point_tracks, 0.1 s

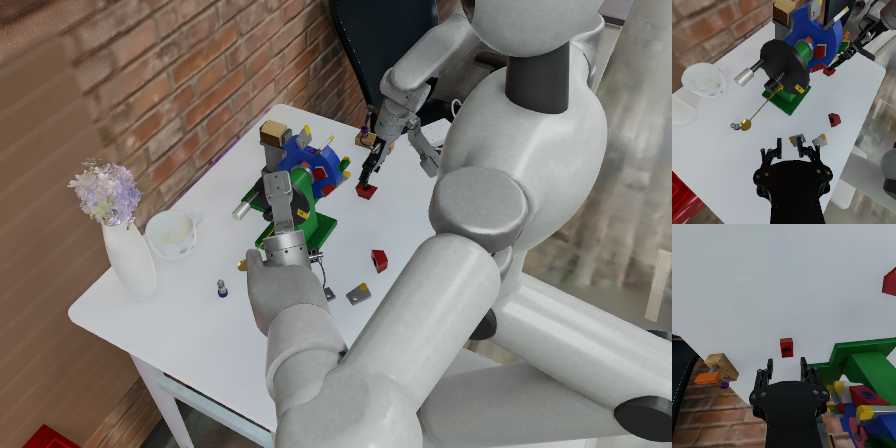R 79 -117 1350, -21 58 79, -52 62 -59, 51. L -75 64 1075, -4 3 100, 97 -23 5, 27. Camera 983, 0 -68 -73
0: (385.0, 136.9, 1.256)
1: (378.0, 164.6, 1.371)
2: (363.0, 182.1, 1.329)
10: (292.9, 261.0, 0.955)
11: (307.5, 256.0, 1.076)
12: (282.1, 261.9, 1.074)

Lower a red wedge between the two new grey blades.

0: (386.7, 139.6, 1.252)
1: (378.1, 166.0, 1.368)
2: (364.5, 184.5, 1.326)
10: (292.9, 261.0, 0.955)
11: (307.4, 256.0, 1.076)
12: (282.2, 261.9, 1.074)
